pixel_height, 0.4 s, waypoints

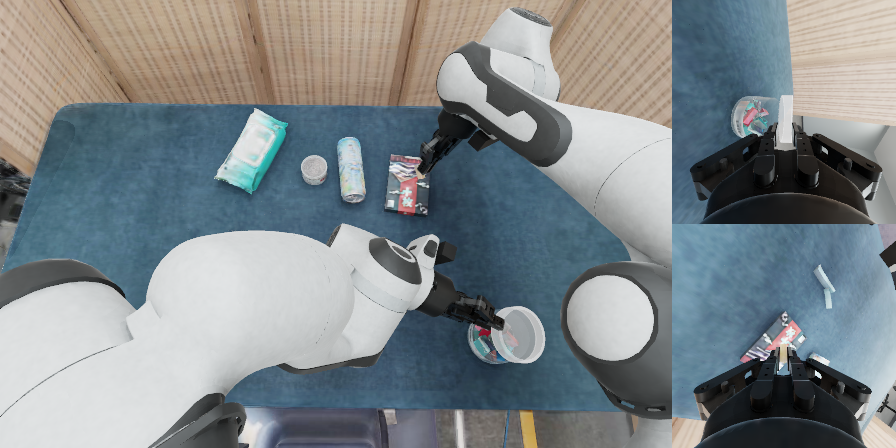R 199 745 441, -30 92 -24, -73 -38 -57, 11. L 278 734 111, 86 39 -32, 37 -92 -13, 21. Camera 848, 1 93 38, 100 -1 0

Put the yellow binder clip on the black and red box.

R426170083501500500489 L480324103499500497479
